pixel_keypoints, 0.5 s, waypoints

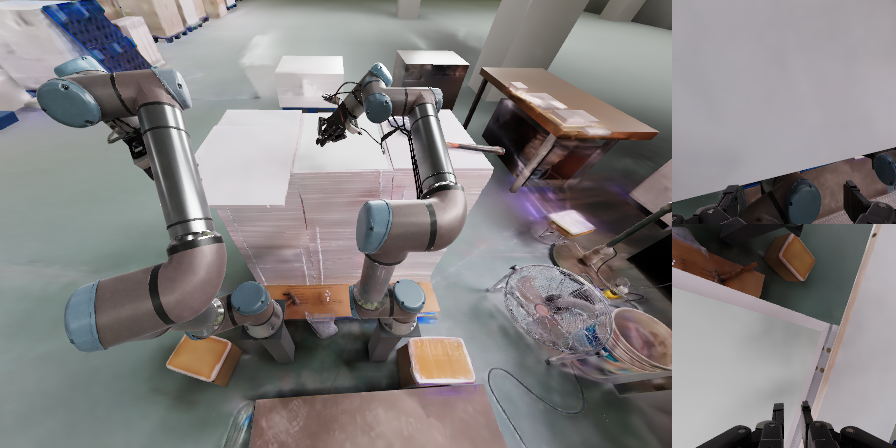R -60 -317 895, -65 44 62, -73 -17 -66, 16. L -438 -112 688, 29 67 69, 95 -13 -28, 88. Camera 567, 1 -66 -75

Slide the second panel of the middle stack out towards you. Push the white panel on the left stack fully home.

R508338521491371523487369536 L336399472379451495346455473
